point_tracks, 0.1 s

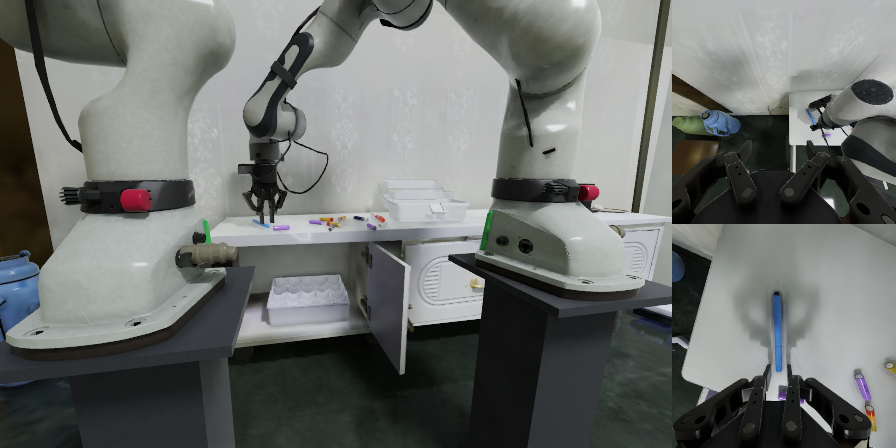R -215 -14 840, 1 98 18, 81 -11 57, 28. L -380 -348 638, -10 77 63, 98 -4 20, 88. Camera 498, 0 -98 -19
0: (264.8, 180.6, 0.819)
1: (259.6, 220.4, 0.826)
2: (274.4, 218.8, 0.853)
10: (159.9, 12.8, 0.563)
11: (200.2, 78.5, 0.649)
12: (150.3, 75.2, 0.627)

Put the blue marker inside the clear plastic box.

0: (264.4, 184.7, 0.823)
1: (258.8, 224.1, 0.832)
2: (273.5, 222.5, 0.859)
